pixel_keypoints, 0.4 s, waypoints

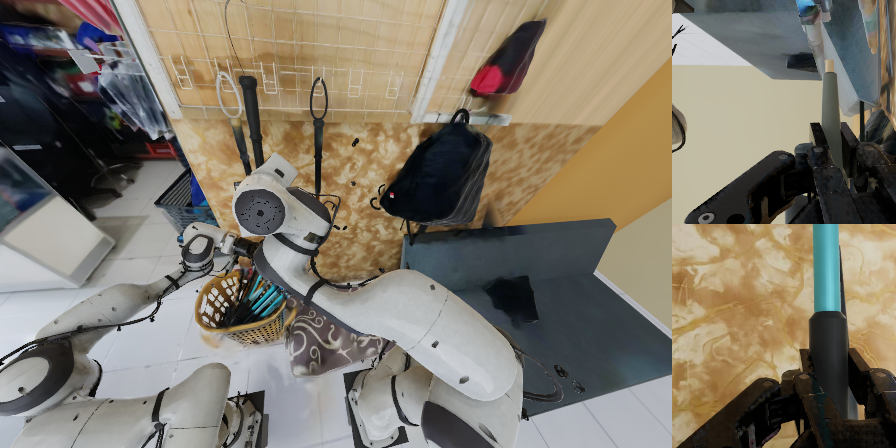R -219 -126 586, -33 -32 89, -94 13 -30, 27. L -263 147 856, 89 36 28, 3 -65 76, 14. Camera 1462, 9 -70 -71

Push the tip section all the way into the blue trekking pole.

R427448502430438495424438509 L412536495442539513438559477
